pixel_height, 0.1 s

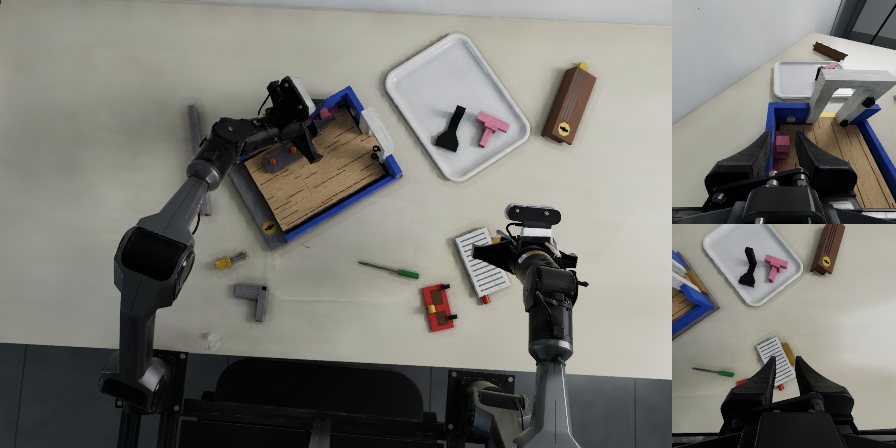R 304 1159 132, 3 92 39, 100 0 -9, 27. L -24 1230 382, 72 57 40, 50 -1 -87, 35. Camera 1315, 0 99 14, 100 0 0

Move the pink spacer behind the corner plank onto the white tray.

R515243156500500500501 L323113086501500500495
